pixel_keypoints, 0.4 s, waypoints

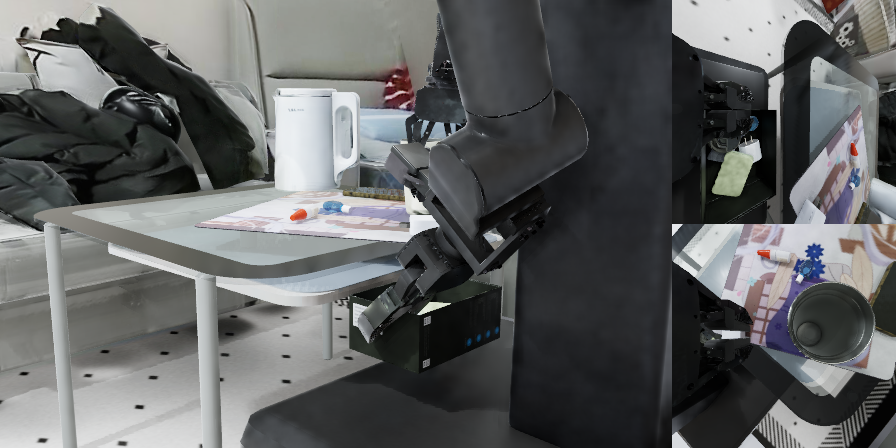R 145 -46 1033, -10 97 22, 99 12 -9, 13. L 53 126 823, -46 64 61, 72 -13 68, 2. Camera 198, 0 -98 -18

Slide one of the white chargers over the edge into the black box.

R600355501584471501602472502 L596565500547650498538655502
